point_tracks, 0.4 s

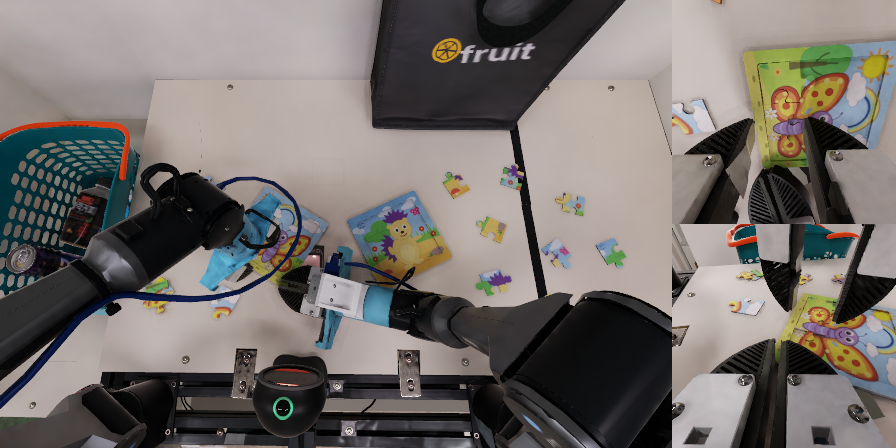R -85 107 557, -90 -9 43, 22 -94 26, 4. L -140 51 562, -1 26 97, 56 -80 22, 48. Camera 585, -1 -28 -96
0: (350.4, 297.9, 0.505)
1: (286.2, 291.6, 0.554)
2: (289.8, 278.0, 0.560)
10: (238.1, 238.0, 0.446)
11: (269.2, 237.2, 0.569)
12: (245.6, 268.4, 0.554)

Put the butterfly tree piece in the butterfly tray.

0: (355.2, 301.5, 0.519)
1: (295.4, 296.3, 0.577)
2: (298.6, 283.6, 0.583)
10: (166.6, 261.9, 0.418)
11: (221.0, 258.2, 0.540)
12: (184.0, 284.0, 0.528)
